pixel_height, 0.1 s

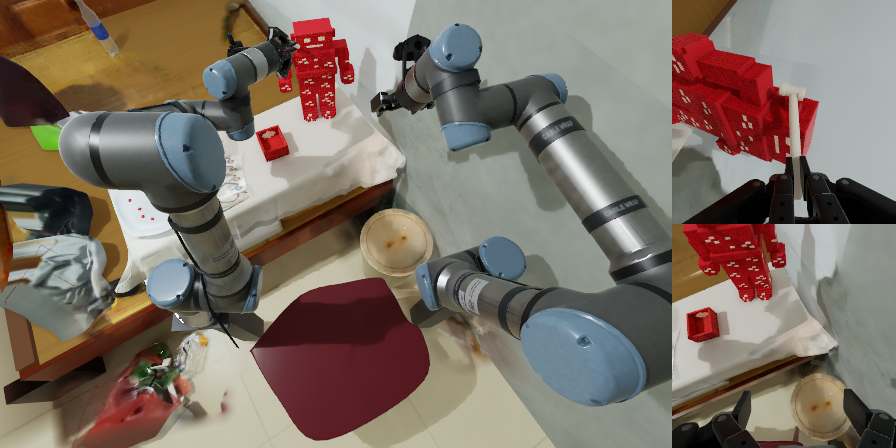R 145 649 611, -16 90 41, 98 10 16, 88. L -127 662 871, 47 33 82, -7 -91 41, 10. Camera 1007, 0 91 42, 100 0 0

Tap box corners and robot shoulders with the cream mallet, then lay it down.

R402111371502500496500 L293046345500500500490
